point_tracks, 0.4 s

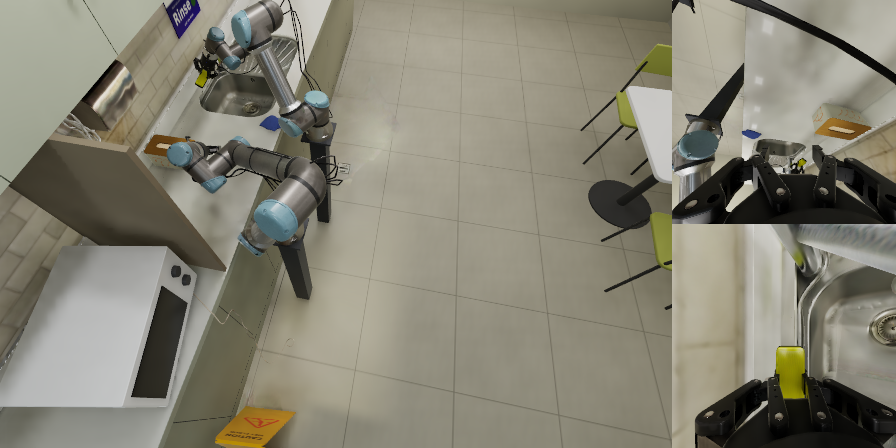R -744 -828 1835, -52 32 79, 83 40 39, 34. L -523 -301 1328, -9 -27 96, -99 11 -6, 71. Camera 1293, 0 -49 -87
0: (208.2, 61.6, 1.740)
1: (199.0, 74.1, 1.824)
2: (208.4, 79.6, 1.845)
10: (198.2, 151.7, 1.213)
11: (196.1, 151.0, 1.325)
12: (218.8, 149.0, 1.331)

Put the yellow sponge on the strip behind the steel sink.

0: (207.2, 65.0, 1.759)
1: (201.1, 78.9, 1.850)
2: (204.6, 81.0, 1.858)
10: (198.2, 151.7, 1.213)
11: (196.2, 151.0, 1.325)
12: (218.7, 149.0, 1.331)
